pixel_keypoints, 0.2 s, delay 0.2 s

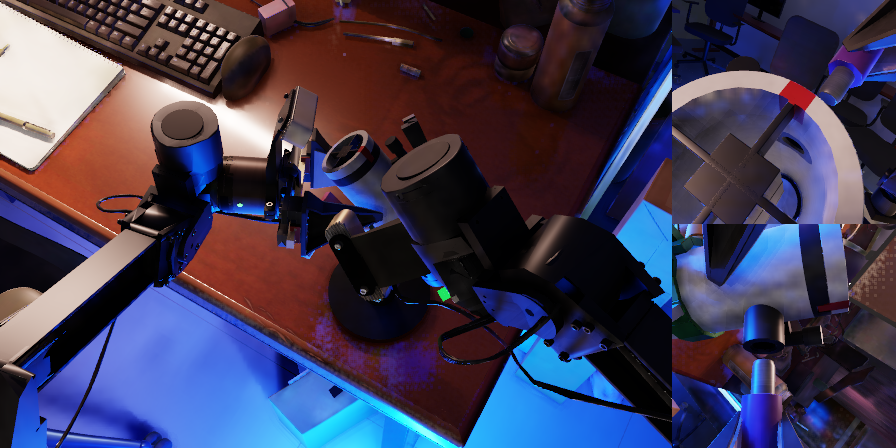R 91 -37 643, -5 -37 93, -45 -82 -36, 19. L 34 -30 727, 100 6 -2, -5 63 -77, 71. Camera 879, -3 -48 -88

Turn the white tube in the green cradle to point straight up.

R629516502604452497596423507 L424445497542501494543415499
